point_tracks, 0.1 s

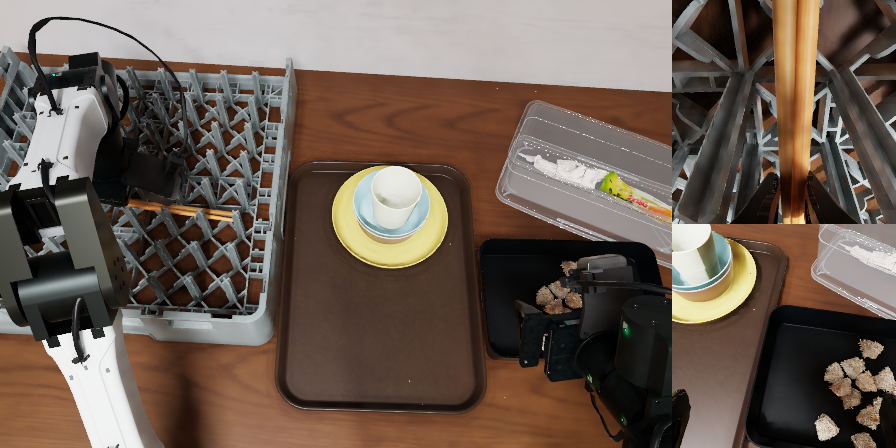R 261 97 683, -11 -40 91, 99 -10 7, 91. L -334 -39 885, -19 45 87, -6 88 -47, 11. Camera 846, 1 -46 -89
0: (614.3, 370.7, 0.574)
1: (512.9, 312.1, 0.679)
2: (603.8, 301.2, 0.687)
10: (104.7, 154.4, 0.781)
11: (114.4, 207.1, 0.878)
12: (119.3, 189.5, 0.893)

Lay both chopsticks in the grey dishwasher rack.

0: (614.2, 370.6, 0.574)
1: (512.9, 312.2, 0.679)
2: (603.6, 301.3, 0.687)
10: (103.8, 155.2, 0.782)
11: (112.3, 204.7, 0.881)
12: (115.2, 193.4, 0.891)
